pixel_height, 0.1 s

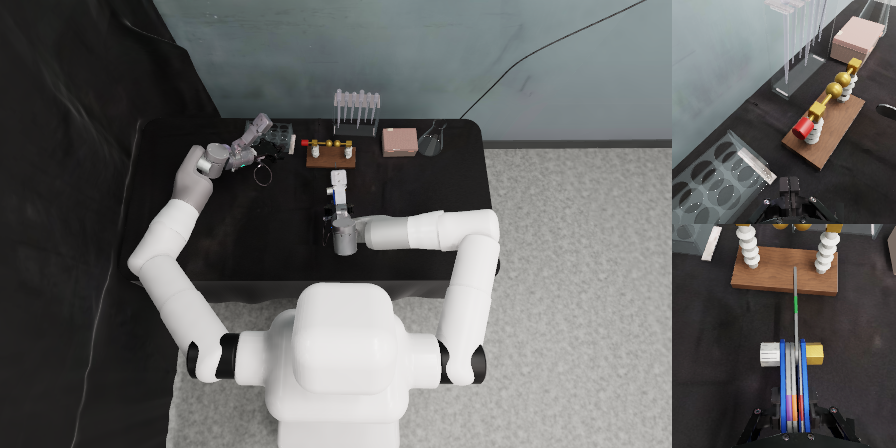R 20 1152 466, -6 74 67, 100 0 9, 24. L -161 1126 647, 64 58 51, 62 0 -78, 2. Camera 1245, 1 94 33, 100 -1 0

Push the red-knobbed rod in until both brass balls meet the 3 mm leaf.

R342213083500492500476 L275151135500500499501
